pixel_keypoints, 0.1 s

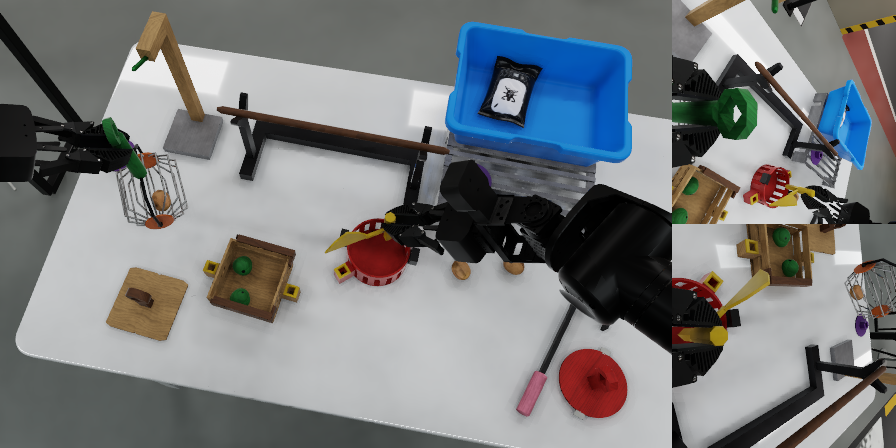R 86 -2 826, -70 -4 71, 41 -84 35, 16. L -301 -108 753, 81 -6 58, 33 87 -37, 20. Camera 896, 0 -39 -92

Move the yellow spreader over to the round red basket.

R640484511568495510572477503 L187381500287397503284373497
